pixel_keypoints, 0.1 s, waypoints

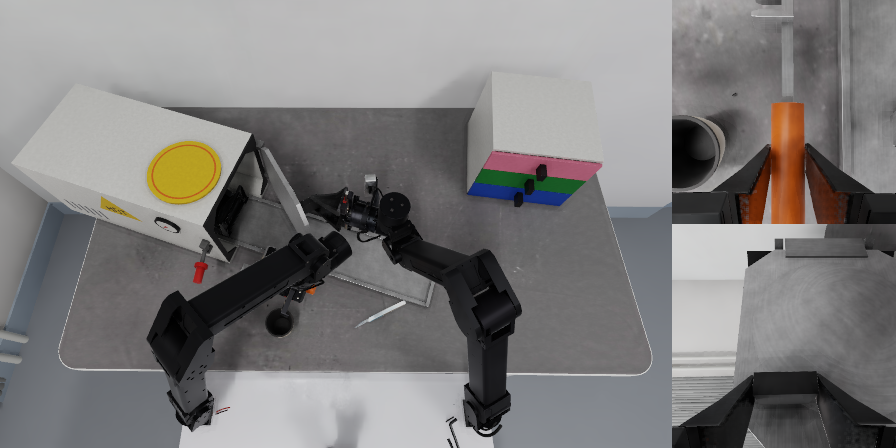R -44 -46 906, -95 -28 15, 1 43 90, 40. L -102 132 922, -30 25 92, 34 -87 35, 22. Camera 982, 0 -42 -91

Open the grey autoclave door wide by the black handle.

R548459525497434525497451517 L477575564460579548457600549
